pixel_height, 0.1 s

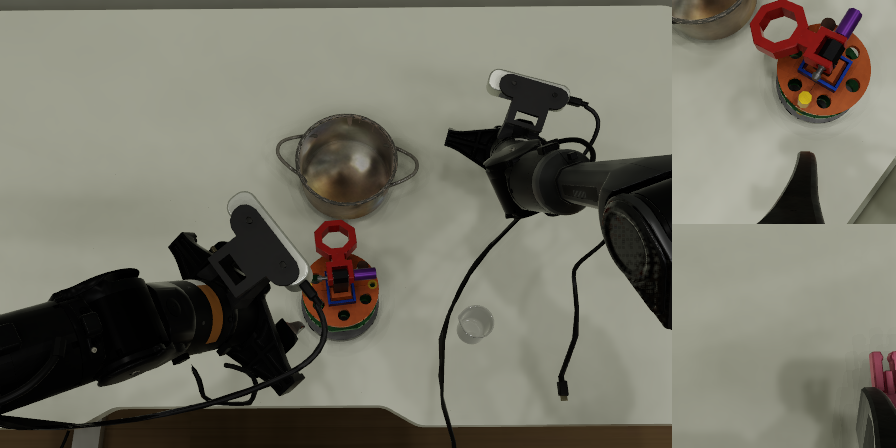R 221 831 433, 18 79 58, 96 0 -29, 15. L -61 669 183, 39 87 31, 61 0 -79, 58. Camera 885, 0 93 37, 100 0 0

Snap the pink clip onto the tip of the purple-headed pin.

R501142064500504514493 L270305216500500500501
